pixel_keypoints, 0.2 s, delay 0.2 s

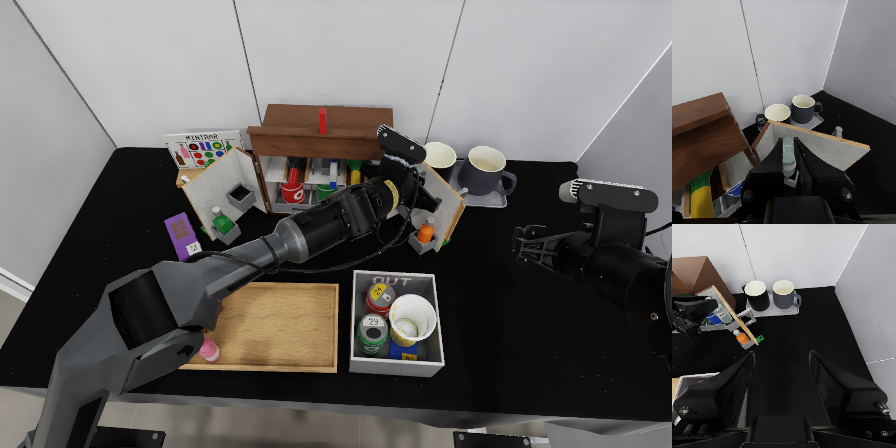R 297 21 476, 9 -20 98, 99 12 -6, 70. L 144 -89 615, 57 -33 75, 77 52 -36, 12. Camera 638, 0 -57 -82

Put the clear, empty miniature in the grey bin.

R771565500677517500747529500 L549450487587427488574416485
